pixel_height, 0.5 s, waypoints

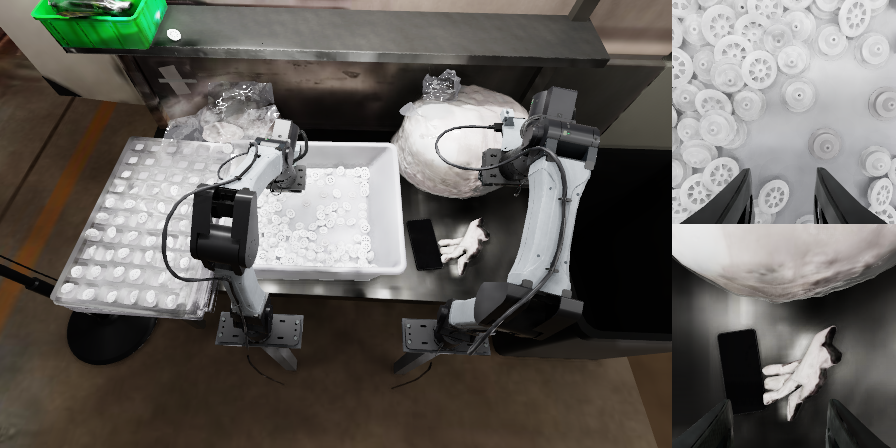R 333 595 442, 1 90 44, 100 1 -4, 46. L -122 805 555, 4 95 30, 100 -3 -5, 32. Camera 901, 0 88 48, 100 0 0

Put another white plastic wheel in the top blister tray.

R493175306500500500501 L305201037500498502501
